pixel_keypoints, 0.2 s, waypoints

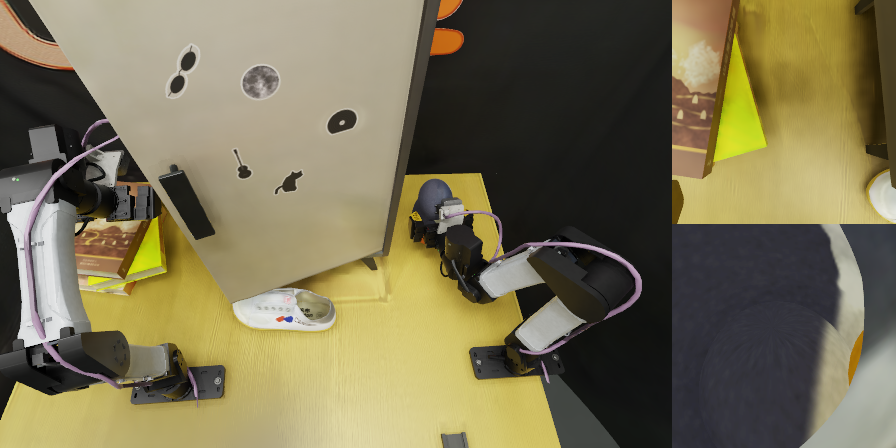R 253 -25 974, -10 -69 71, 99 -12 3, 94. L -412 -31 762, 0 9 100, 100 -7 0, 94. Camera 927, -2 -55 -84

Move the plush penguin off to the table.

R613532497576483495620475496
